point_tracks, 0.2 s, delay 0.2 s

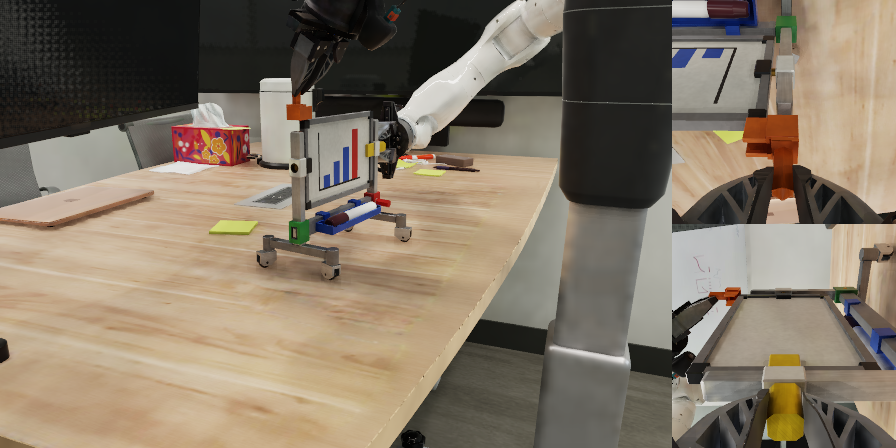R 78 -139 977, -32 26 -91, 1 96 27, 18. L -50 -189 737, -45 74 50, -54 23 -81, 11. Camera 294, 0 -96 -27
0: (394.8, 138.7, 1.087)
1: (379.8, 135.7, 0.972)
2: (379.7, 156.8, 0.982)
10: (339.4, -0.3, 0.677)
11: (292.4, 84.0, 0.725)
12: (305.9, 83.6, 0.750)

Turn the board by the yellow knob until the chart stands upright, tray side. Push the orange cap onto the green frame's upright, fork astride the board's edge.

0: (394.8, 138.7, 1.087)
1: (379.7, 140.7, 0.975)
2: (379.6, 151.9, 0.980)
10: (339.1, 8.5, 0.679)
11: (294.8, 91.9, 0.732)
12: (303.6, 91.4, 0.748)
